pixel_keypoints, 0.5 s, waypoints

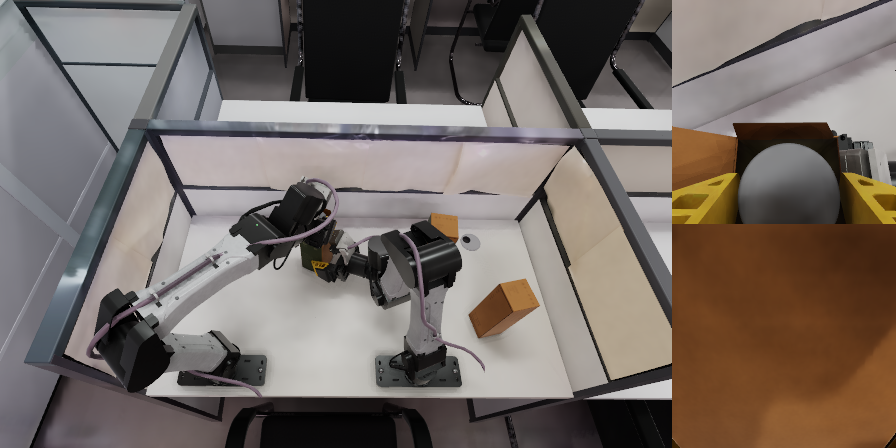R -38 77 975, -89 -25 38, 43 -76 50, 66. L -46 -11 844, 28 -18 94, 91 36 -20, 49. Camera 931, 3 -54 -84

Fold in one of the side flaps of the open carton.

R527563500480560502492527498 L458508482494504485464486487
